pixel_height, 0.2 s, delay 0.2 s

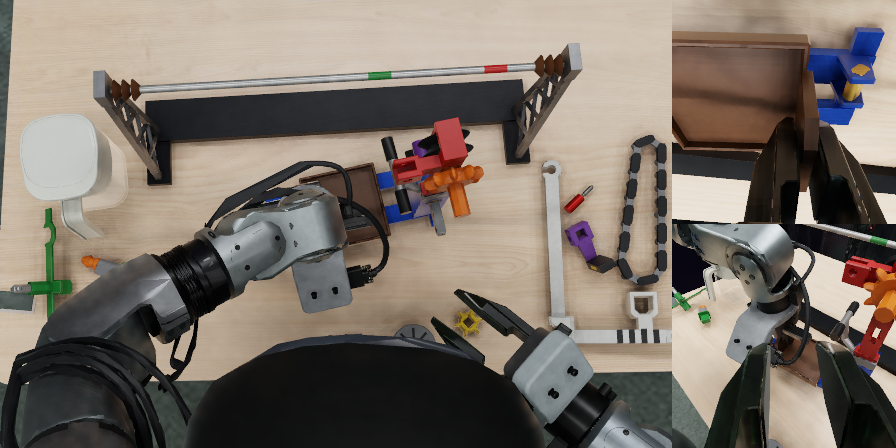R 96 612 40, -72 25 65, 67 2 74, 24. L -32 779 160, -6 96 27, -97 0 -22, 6. Camera 821, 0 98 18, 100 0 0

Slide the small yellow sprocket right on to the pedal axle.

R455314209500500500501 L311213041500491498494
